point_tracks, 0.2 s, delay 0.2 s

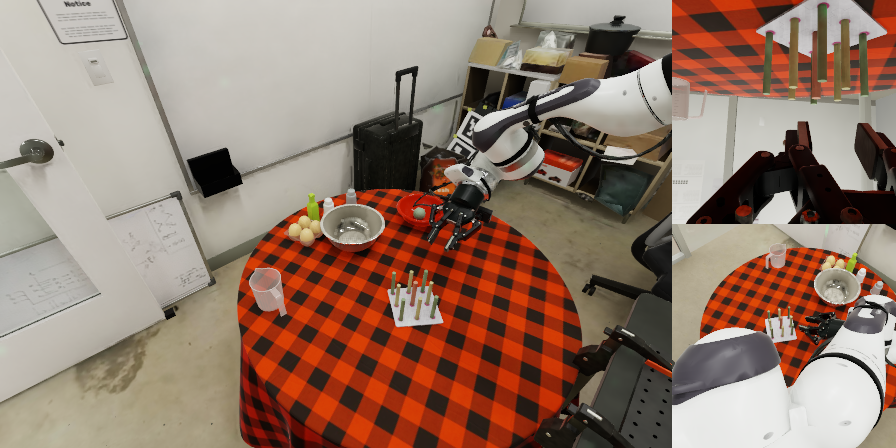R 265 48 826, -55 81 -18, 74 39 -54, 40. Camera 709, -4 -78 -62
0: (462.8, 205.0, 0.848)
1: (429.5, 237.9, 0.843)
2: (451.0, 247.7, 0.810)

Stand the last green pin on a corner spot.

done
